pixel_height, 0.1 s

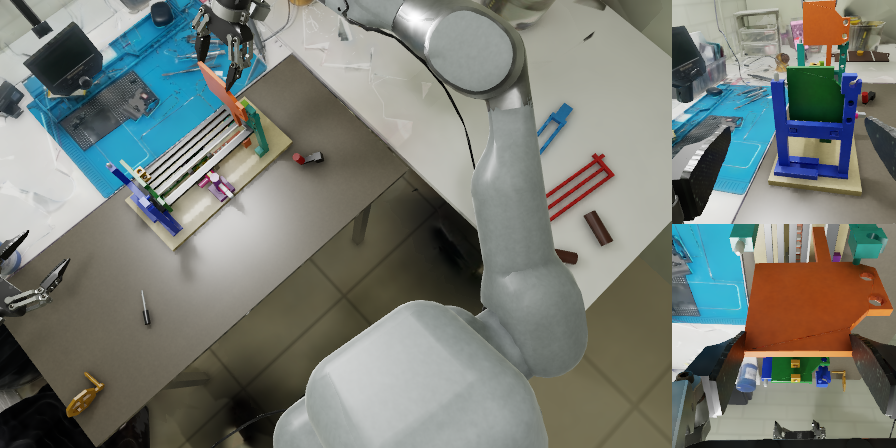R -208 806 486, -36 86 -36, 72 1 -70, 68. L -481 861 197, 53 17 83, 84 -1 -54, 83. Camera 1074, 0 96 26, 100 0 0

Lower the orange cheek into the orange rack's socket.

R214076265500500500459 L047247212500500500501
